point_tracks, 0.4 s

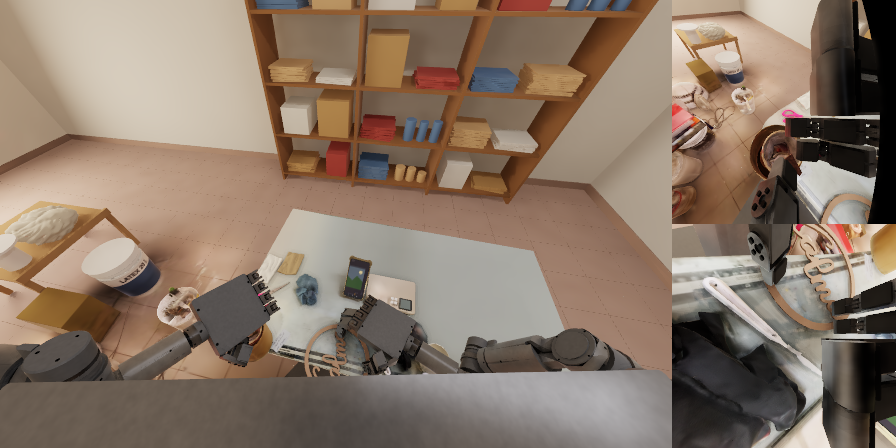R 80 388 712, -13 76 63, 17 65 -74, 91, tips -105 -30 155, -156 -124 149, -137 -146 145, -51 -80 43, -34 -101 43. L -242 267 608, -47 50 73, 13 -78 62, 13, tips -108 64 135, -105 82 127, -75 91 131, -47 84 41, -28 103 40. Base. Camera 808, -1 -68 -74
0: (370.6, 330.4, 0.636)
1: (357.5, 330.8, 0.753)
2: (366.6, 368.3, 0.671)
3: (-0.105, -0.030, 0.155)
4: (-0.156, -0.124, 0.149)
5: (-0.137, -0.146, 0.145)
6: (-0.051, -0.080, 0.043)
7: (-0.034, -0.101, 0.043)
10: (254.2, 314.9, 0.521)
11: (247.2, 318.0, 0.618)
12: (242.6, 331.0, 0.598)
13: (-0.108, 0.064, 0.135)
14: (-0.105, 0.082, 0.127)
15: (-0.075, 0.091, 0.131)
16: (-0.047, 0.084, 0.041)
17: (-0.028, 0.103, 0.040)
base: (0.000, 0.000, 0.000)

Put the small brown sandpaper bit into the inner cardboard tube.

0: (371.1, 330.3, 0.636)
1: (358.0, 330.8, 0.752)
2: (366.7, 367.8, 0.671)
5: (-0.136, -0.146, 0.145)
6: (-0.051, -0.080, 0.042)
10: (252.5, 314.4, 0.525)
11: (245.1, 318.3, 0.621)
12: (240.6, 330.3, 0.601)
14: (-0.105, 0.083, 0.127)
16: (-0.047, 0.084, 0.040)
17: (-0.029, 0.104, 0.040)
